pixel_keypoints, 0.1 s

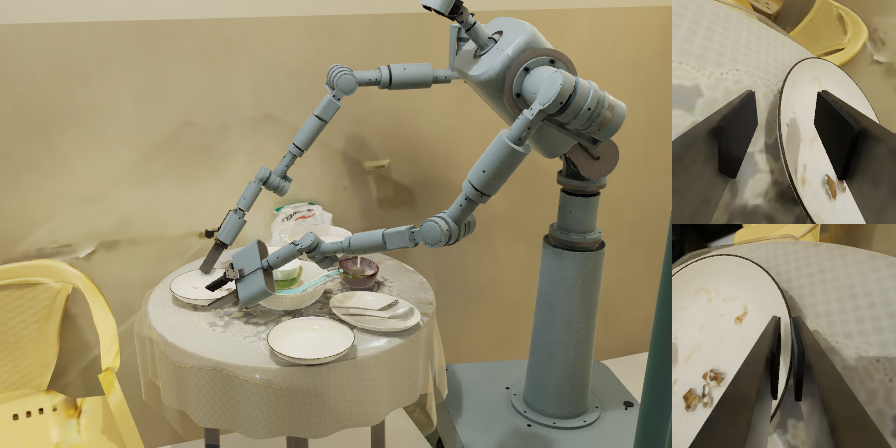R -366 124 2113, -51 86 -4, -21 -8 98, 8. L -315 186 1934, -81 47 35, -22 -80 56, 46. Camera 882, 0 -94 -34

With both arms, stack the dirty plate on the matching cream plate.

R393511500371566502371564498 L414577500377593499380622501
